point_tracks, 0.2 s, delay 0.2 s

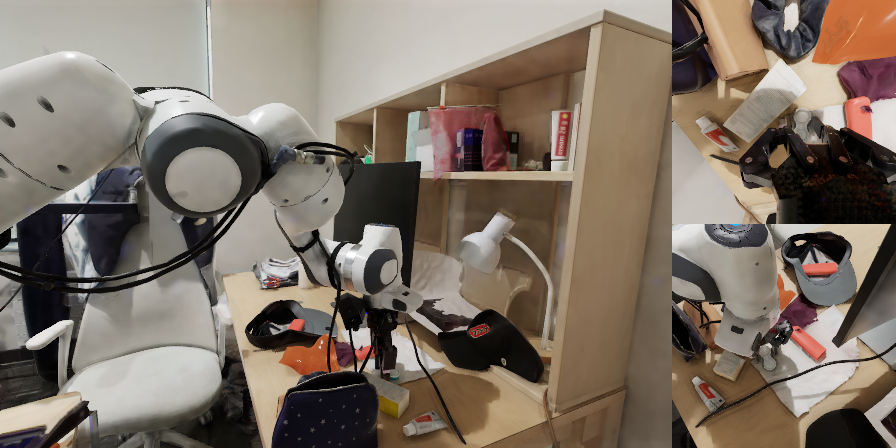R 108 343 764, 3 99 15, -15 -14 98, 43. Camera 469, 2 -99 -14
0: (382.0, 322.3, 0.746)
1: (386.4, 379.0, 0.733)
2: (378.6, 363.2, 0.795)

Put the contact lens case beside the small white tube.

0: (383.0, 325.2, 0.748)
1: (389.0, 381.4, 0.736)
2: (380.9, 365.4, 0.798)
